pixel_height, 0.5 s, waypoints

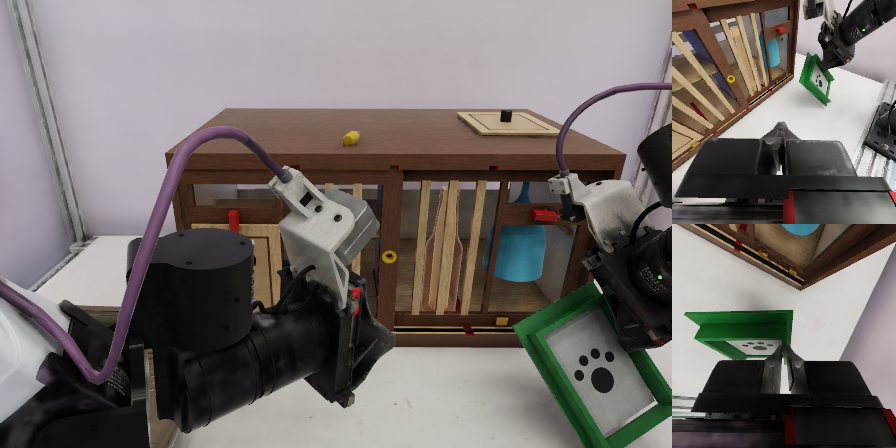R 310 300 398, -1 77 63, 89 -28 36, 6. L 42 260 344, 76 9 64, 65 1 -76, 0. Camera 425, 0 40 92, 100 0 0

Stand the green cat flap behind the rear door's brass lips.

R624290163537530535494 L382335164500499500500
